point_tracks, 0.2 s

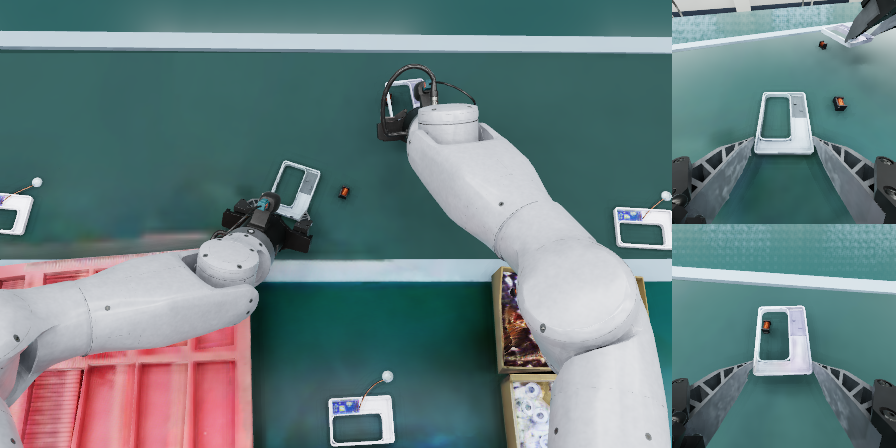R 130 -172 1041, -5 -26 96, 100 -8 3, 67. L -87 -21 1024, 22 -41 88, 95 30 -10, 69. Camera 966, 0 -34 -94
0: (426.5, 131.0, 0.925)
1: (387.1, 124.6, 1.040)
2: (438.1, 120.5, 1.042)
10: (259.9, 242.8, 0.917)
11: (309.0, 219.2, 1.019)
12: (259.0, 203.6, 1.028)

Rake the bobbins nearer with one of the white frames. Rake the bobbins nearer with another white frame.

0: (417.4, 128.1, 0.931)
1: (390.3, 121.8, 1.046)
2: (417.2, 119.1, 1.048)
10: (260.8, 243.0, 0.917)
11: (313.8, 220.5, 1.018)
12: (255.7, 202.6, 1.029)
